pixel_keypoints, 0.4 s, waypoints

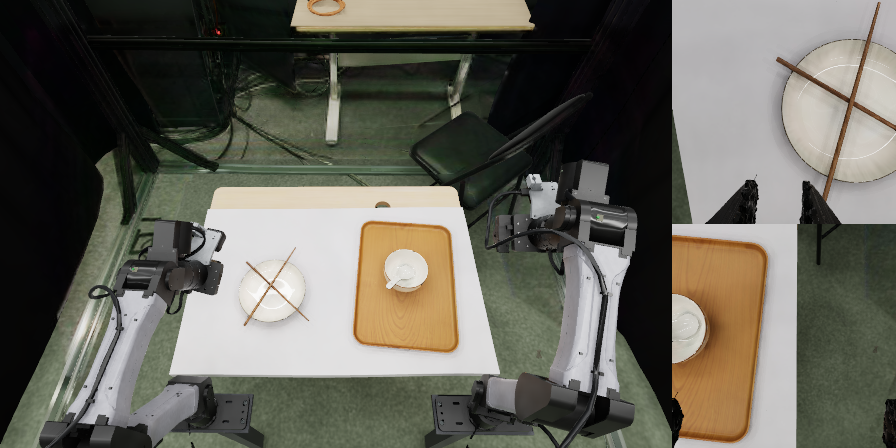R 362 25 767, 1 10 100, 100 1 -1, 94. L -271 109 869, 14 9 99, 96 21 -16, 23. Camera 979, -3 -56 -83

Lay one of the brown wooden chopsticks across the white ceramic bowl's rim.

L389612611424600590413591593
